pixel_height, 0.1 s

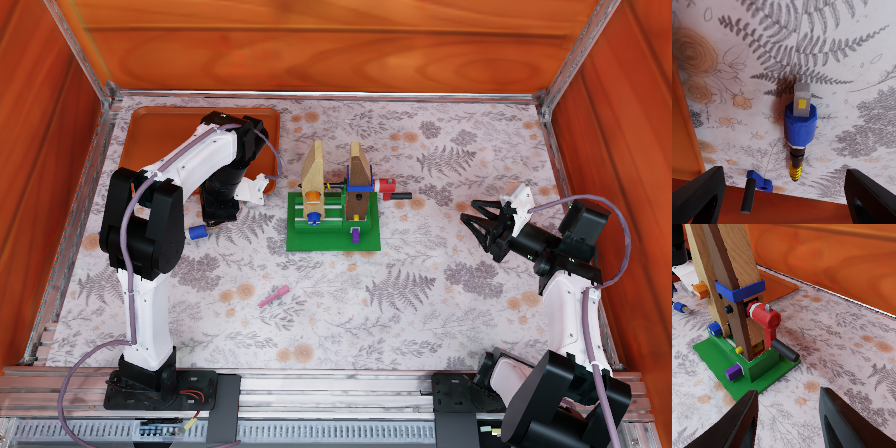R 270 745 432, -73 24 64, 67 2 74, 35. L -244 869 501, -42 91 -5, 23 5 -97, 62. Camera 957, 2 88 48, 100 -3 0

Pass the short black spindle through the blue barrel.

R472212212500500500501 L210216072493500503499
